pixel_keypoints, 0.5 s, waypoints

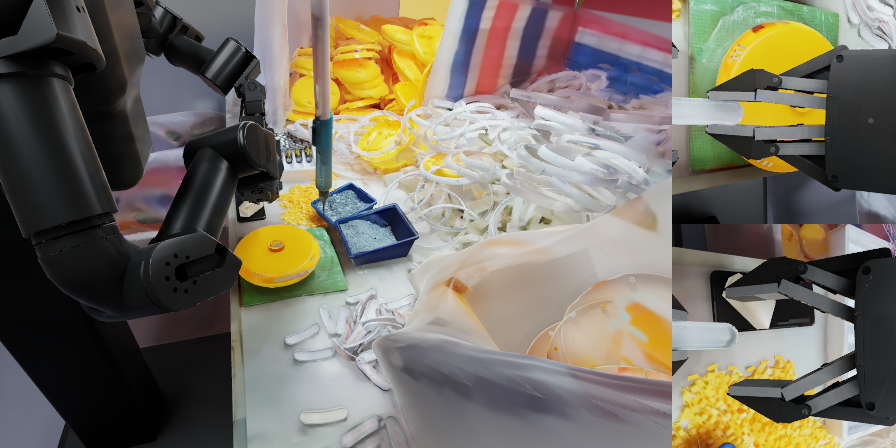R -169 -62 917, -10 20 98, 99 -10 12, 19. L -174 -104 956, 12 99 2, -98 12 -15, 59. Camera 613, -1 -81 -59

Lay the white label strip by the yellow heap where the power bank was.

R419458435422479447434478443 L423358518419435511454423523
